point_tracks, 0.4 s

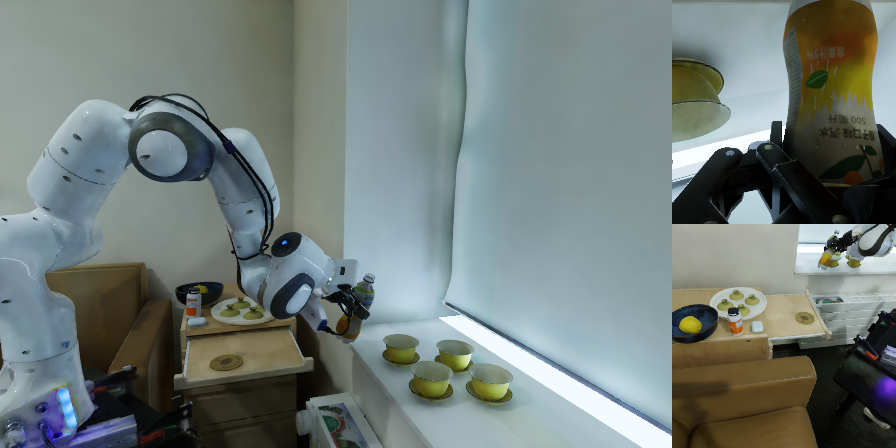R 62 224 1063, 49 54 69, -51 -46 72, 61. Camera 558, -1 -99 -13
0: (337.4, 288.8, 0.981)
1: (367.8, 317.4, 1.034)
2: (351.0, 298.8, 1.092)

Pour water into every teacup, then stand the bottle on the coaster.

0: (322.4, 297.1, 0.988)
1: (340.2, 308.9, 1.089)
2: (327.3, 303.6, 1.103)
